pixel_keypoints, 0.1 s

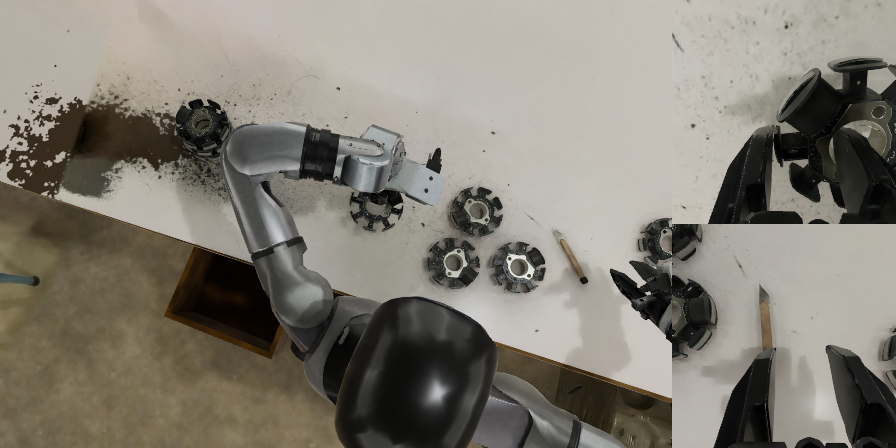R 439 70 730, -24 -51 82, 94 -33 6, 29. L 77 -55 785, 11 26 96, -41 89 -19, 32. Camera 818, -1 -18 -98

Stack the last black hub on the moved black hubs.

R852650500772578500803560501 L592440471583487479590471471
